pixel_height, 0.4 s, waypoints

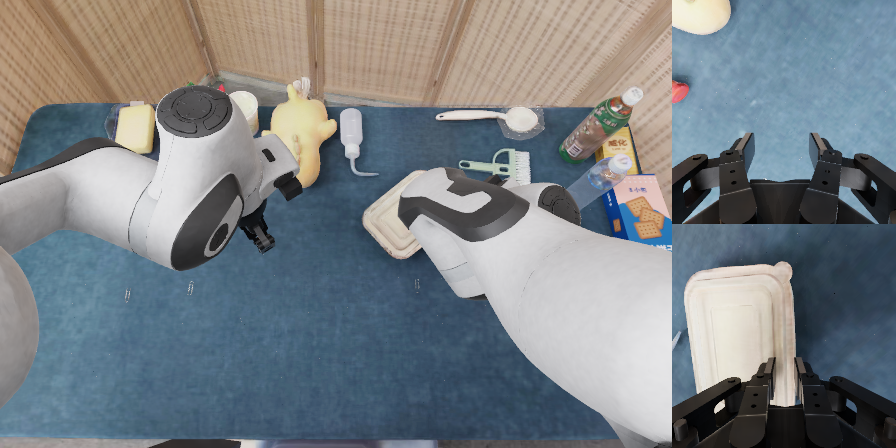R 201 771 278, -21 94 27, 61 34 -72, 17. L -131 662 243, -1 100 0, 56 1 -83, 49. Camera 833, 1 93 36, 100 -1 0

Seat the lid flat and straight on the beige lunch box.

R436231061500500500483 L253229171500500500501
